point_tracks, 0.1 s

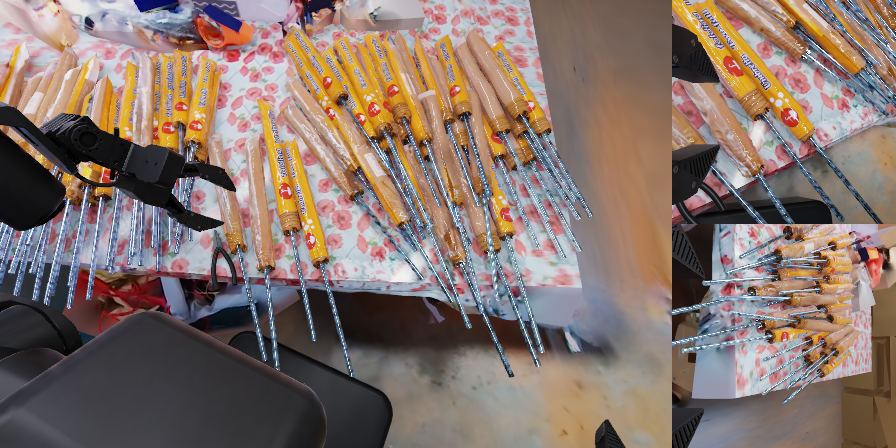R 393 249 453, 2 -51 86, 100 4 0, 108. L -210 -36 644, 49 25 84, -33 94 -9, 59. Camera 753, 0 -39 -92
0: (723.3, 531.7, 0.349)
1: (588.0, 412.6, 0.453)
2: (686.2, 416.6, 0.452)
10: (164.5, 182.1, 0.544)
11: (215.1, 224.7, 0.641)
12: (230.3, 184.9, 0.648)

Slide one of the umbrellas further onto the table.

10: (202.5, 193.3, 0.553)
11: (238.0, 234.2, 0.654)
12: (258.0, 204.7, 0.659)
